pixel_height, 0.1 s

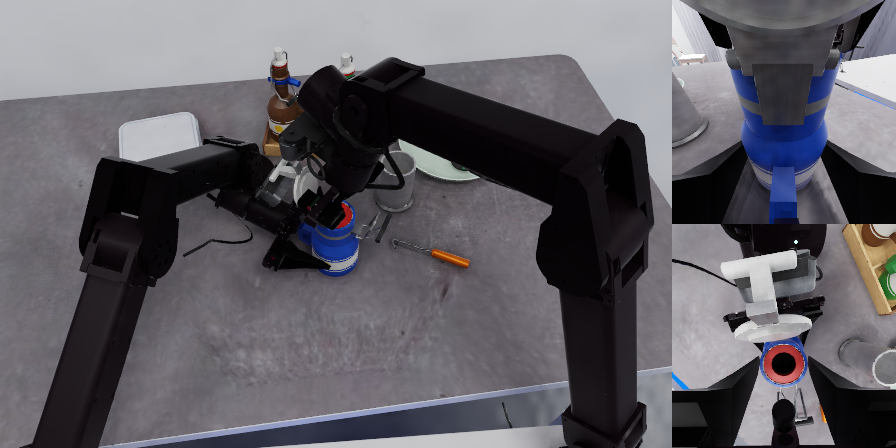R -6 585 474, -23 96 14, 55 0 84, 59. L -9 683 474, 88 30 -36, -38 0 -92, 74. Camera 717, 0 80 60, 100 0 0

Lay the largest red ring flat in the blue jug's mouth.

R334206135501500500501 L332246034500500500458
